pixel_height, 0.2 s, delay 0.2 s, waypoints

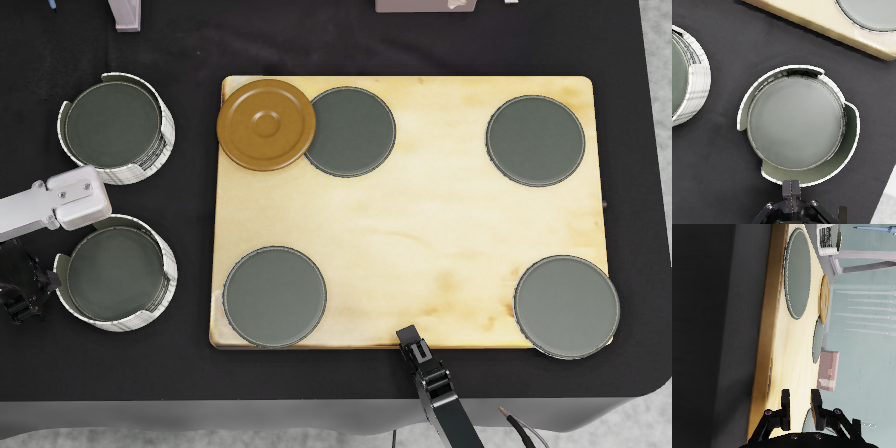R 58 819 127, -37 36 86, -14 -93 33, 19. L -302 829 194, 24 97 10, 40 0 -91, 0. Camera 873, -2 96 29, 100 2 0

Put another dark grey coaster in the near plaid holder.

R474359045500509499501 L047283044501501501500
